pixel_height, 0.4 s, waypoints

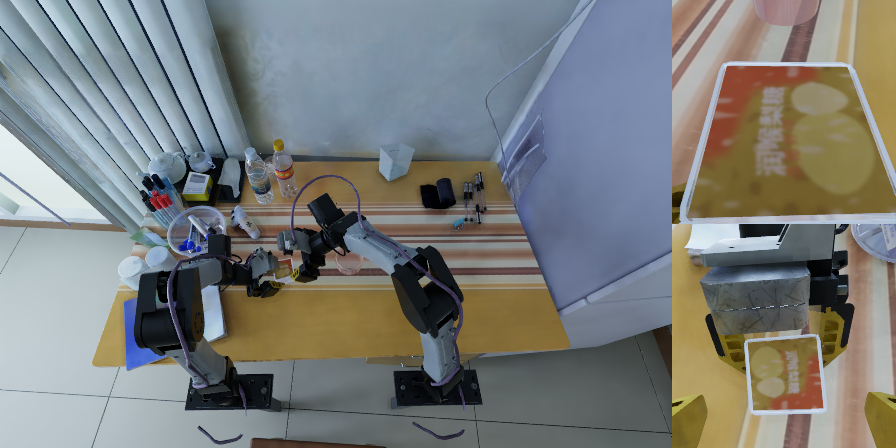R -123 858 384, -74 65 -15, -19 0 98, 83. L -171 934 373, 81 55 21, 26 -1 -97, 55. Camera 971, -1 87 50, 100 1 0

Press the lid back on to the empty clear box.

R292262113499499501499 L278275038500500500490
